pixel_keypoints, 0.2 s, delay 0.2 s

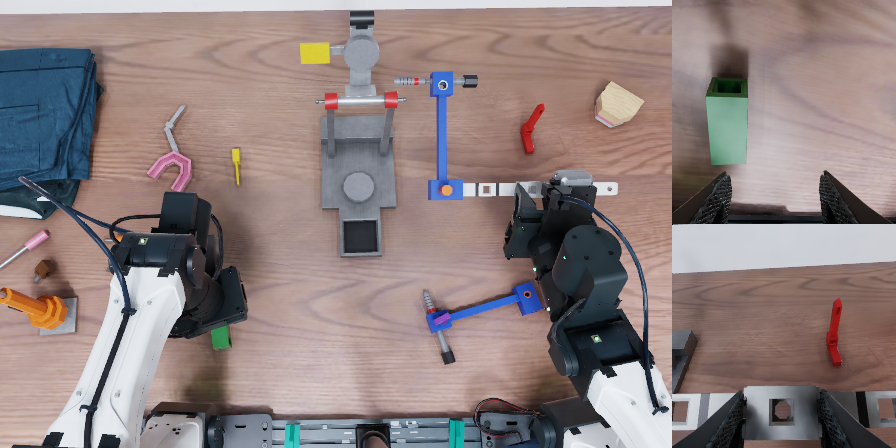R 268 -44 771, -4 -77 64, 100 -1 5, 34. L -157 132 810, 17 39 91, 95 -32 -4, 42. Camera 891, 0 -33 -94

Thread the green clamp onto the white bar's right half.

R710512574697420572711423567 L361615533401638536357648528
